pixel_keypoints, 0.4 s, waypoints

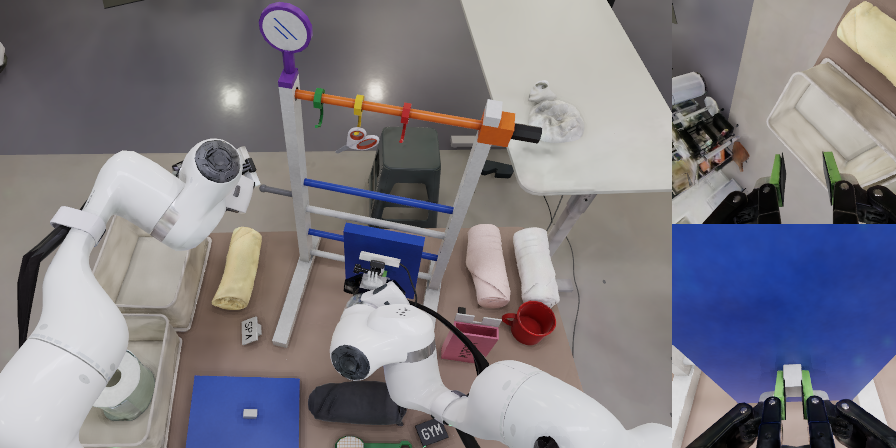R 98 118 1168, 22 -34 91, 97 18 -17, 17. L -303 -47 1076, -37 13 92, 49 87 7, 38. Camera 1233, 0 -55 -84

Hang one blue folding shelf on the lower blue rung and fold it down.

R520596529525560525533562527 L358454524362491520347463522
